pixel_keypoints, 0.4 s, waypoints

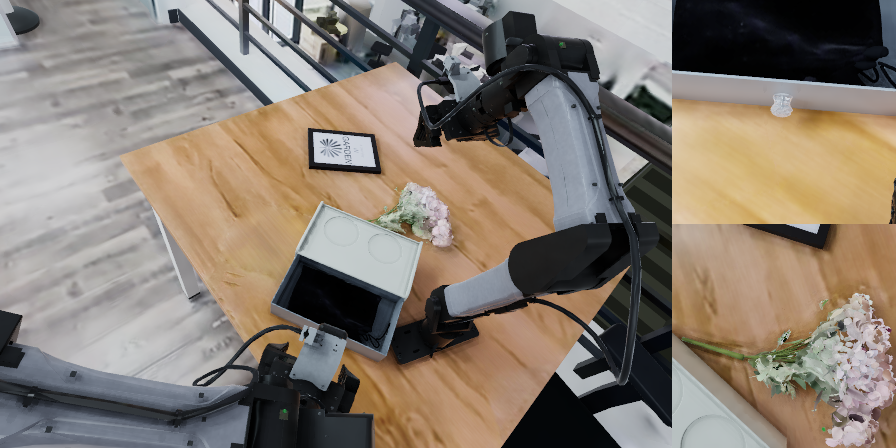R 193 -162 680, -33 16 93, 91 -18 36, 94. L -36 216 570, 12 -14 98, 93 35 -6, 94. Camera 711, 18 -58 -80

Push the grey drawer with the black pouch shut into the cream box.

L465781538515725527451682527
